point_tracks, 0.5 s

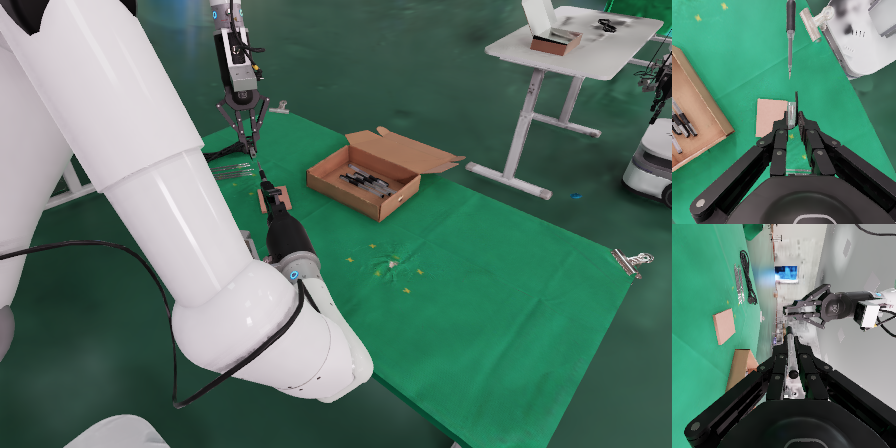R -139 -72 866, -33 -60 73, 0 -77 -63, 8. L -193 -173 986, 11 93 34, -95 20 -25, 14. Camera 663, 0 -77 -63
0: (280.5, 223.9, 0.778)
1: (267.1, 193.7, 0.875)
2: (265.7, 182.0, 0.857)
10: (241.2, 93.2, 0.946)
11: (243.5, 149.1, 0.982)
12: (258.3, 146.8, 0.991)

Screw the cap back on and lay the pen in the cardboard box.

0: (279.6, 220.8, 0.782)
1: (266.2, 189.8, 0.876)
2: (265.1, 181.5, 0.864)
10: (241.1, 90.2, 0.938)
11: (246.6, 146.2, 0.976)
12: (255.5, 144.8, 0.981)
